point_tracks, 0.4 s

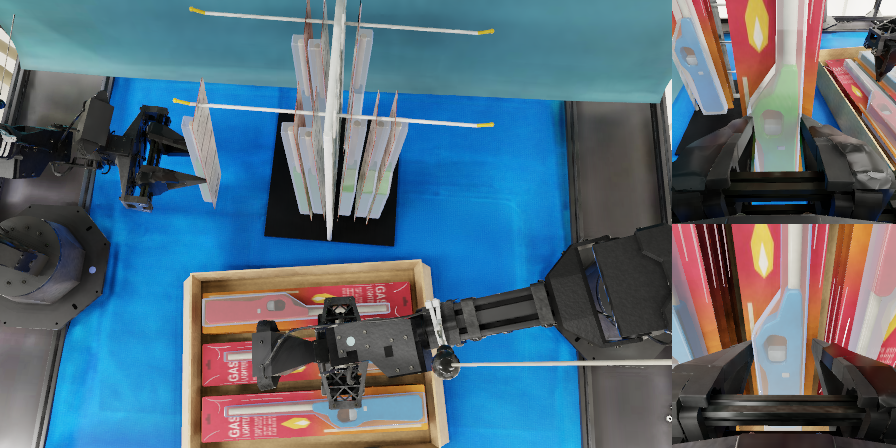R 11 202 832, 0 27 96, -5 -96 27, 50. L -201 -86 807, 98 15 13, -11 96 -26, 36. Camera 916, 1 -27 -96
0: (343.6, 351.1, 0.716)
1: (344.1, 378.4, 0.822)
2: (341.6, 331.9, 0.841)
10: (118.5, 153.3, 0.792)
11: (198.1, 184.0, 0.799)
12: (204.7, 149.3, 0.814)

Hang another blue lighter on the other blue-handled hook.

0: (344.2, 350.8, 0.718)
1: (344.9, 378.3, 0.824)
2: (342.3, 331.6, 0.843)
10: (119.1, 151.9, 0.792)
11: (200.9, 170.9, 0.805)
12: (203.2, 158.5, 0.810)
